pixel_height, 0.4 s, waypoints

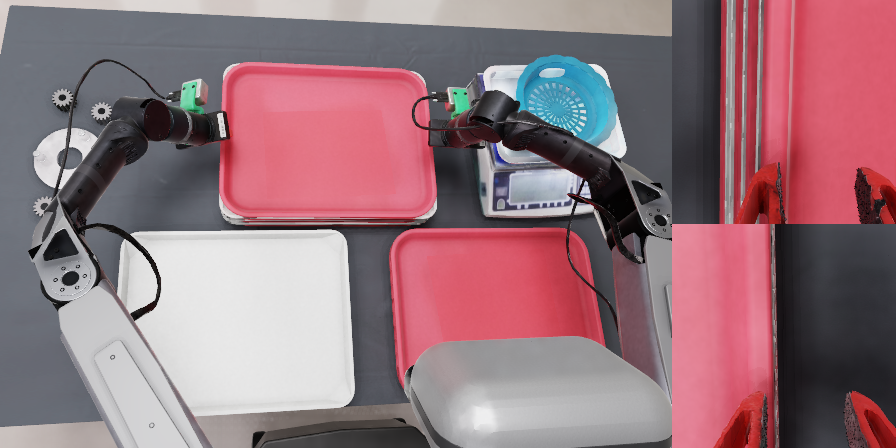R 338 898 443, 0 96 28, 100 -1 3, 24. L -109 898 432, 43 84 33, 89 -46 3, 24. Camera 1010, 12 95 28, 99 -13 0

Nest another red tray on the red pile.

R437139111500500501501 L221132110499501500501
